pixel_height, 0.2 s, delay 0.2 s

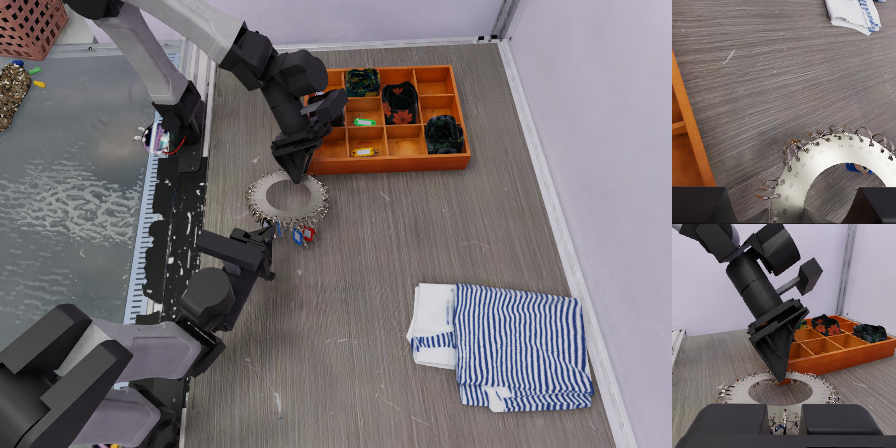R -119 734 357, 34 5 94, 94 -1 -34, 1. L -77 768 500, 39 76 -51, -30 -42 -85, 26. Camera 832, 0 89 45, 100 0 0

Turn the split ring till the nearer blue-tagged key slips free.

R271231099498499502499 L300175067497500499474
